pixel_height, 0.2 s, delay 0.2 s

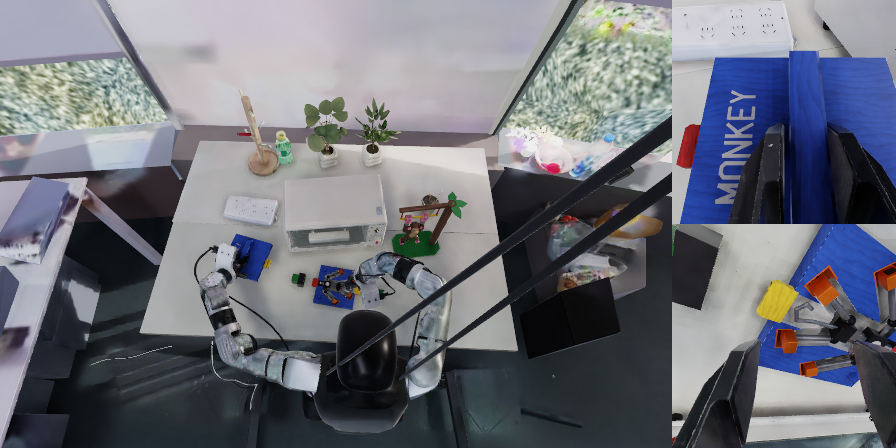R 49 1073 364, -23 97 7, -93 -19 -33, 50. L -293 1033 443, 29 54 79, 95 -4 -31, 18. Camera 1137, -1 88 47, 100 1 0

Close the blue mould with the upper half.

R357285069493524505499 L254263122505508498482
